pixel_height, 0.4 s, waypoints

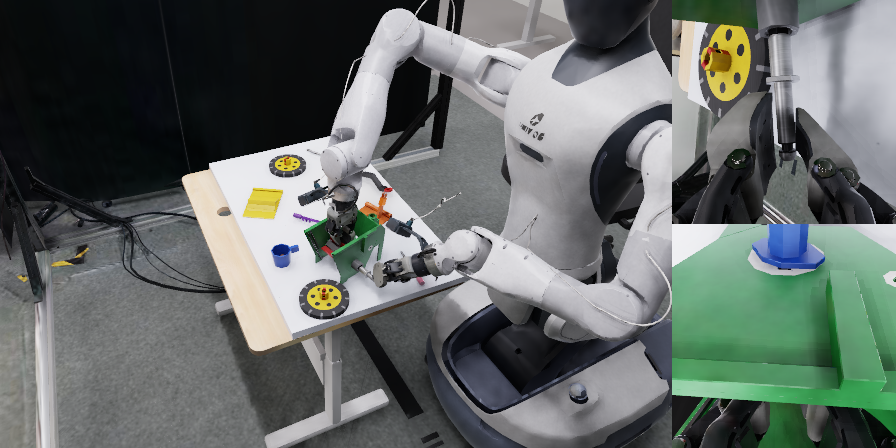R 9 890 1024, -7 100 -2, 74 7 67, 6. L 101 918 925, -80 56 22, 59 65 48, 11. Camera 971, 0 63 78, 100 0 0

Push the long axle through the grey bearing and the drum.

R345244078499499496494 L380276057492503512489
